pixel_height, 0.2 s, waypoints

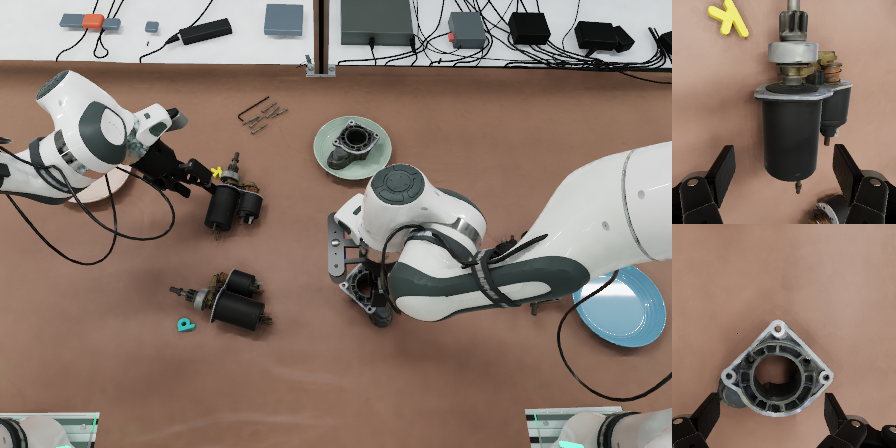R 98 854 321, -1 100 0, -3 0 100, 88. L -275 861 520, 48 88 -3, 87 -47 -16, 76. Camera 951, 3 89 46, 100 -3 0

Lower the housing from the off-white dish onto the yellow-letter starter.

R371277092500500500501 L205188090503499496501
